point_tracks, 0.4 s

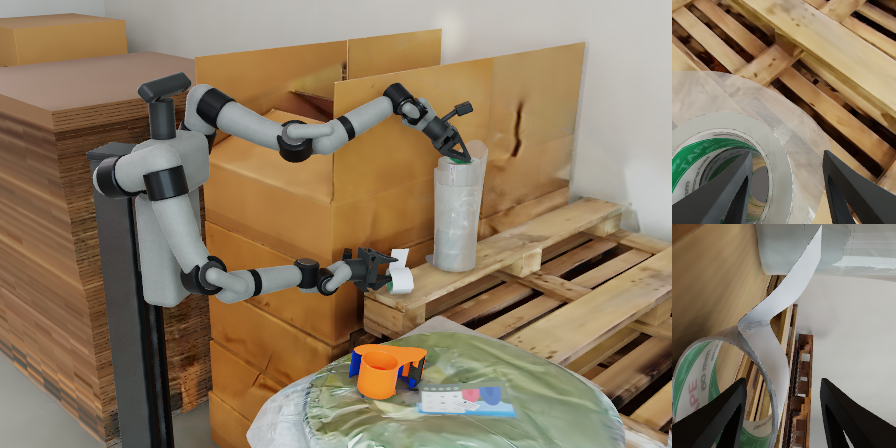R 146 116 2043, 90 0 43, 13 -95 -28, 46. L 340 -181 2083, 75 63 20, -3 34 -94, 45. Camera 874, 0 -94 -34
0: (350.8, 270.1, 1.992)
1: (390.6, 280.6, 2.053)
2: (394.3, 256.7, 2.034)
10: (432.0, 125.9, 2.059)
11: (466.7, 158.7, 2.052)
12: (463.6, 152.4, 2.114)

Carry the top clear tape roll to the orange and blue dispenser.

0: (351.0, 273.3, 1.993)
1: (390.7, 284.9, 2.053)
2: (394.8, 259.0, 2.033)
10: (434.4, 140.2, 2.074)
11: (469.1, 172.8, 2.070)
12: (465.5, 165.5, 2.132)
